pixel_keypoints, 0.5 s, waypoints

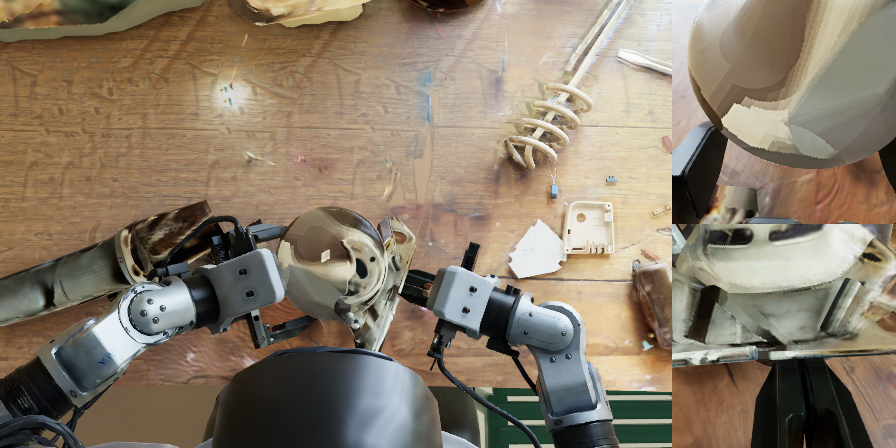R 55 56 820, -89 -28 35, 34 -93 12, 0. L -37 52 806, 80 -18 57, 29 95 -11, 82. Camera 865, 1 -10 -99

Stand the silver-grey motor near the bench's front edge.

R658641516544603513550576513 L363621514484651510456509509
